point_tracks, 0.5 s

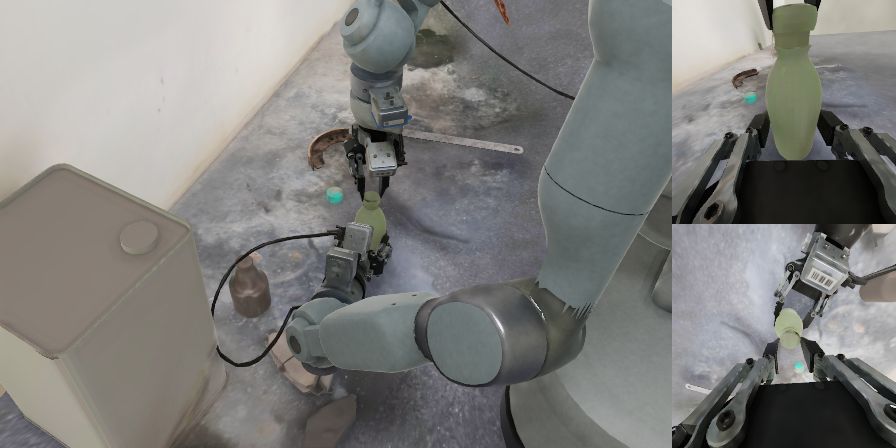R 59 -49 1075, 0 70 72, -98 14 -13, 29. L 61 12 1145, 26 -47 84, 96 20 -19, 54. Camera 890, 0 -70 -72
0: (374.2, 138.0, 0.989)
1: (385.6, 192.6, 1.078)
2: (356.9, 196.5, 1.072)
10: (354.2, 266.3, 1.044)
11: (390.6, 234.9, 1.138)
12: (350.3, 226.7, 1.152)

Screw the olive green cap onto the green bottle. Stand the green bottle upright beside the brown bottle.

0: (374.0, 141.7, 0.993)
1: (377.0, 198.2, 1.078)
2: (365.3, 196.9, 1.081)
10: (354.0, 266.1, 1.044)
11: (379.3, 232.5, 1.142)
12: (361.0, 228.8, 1.148)
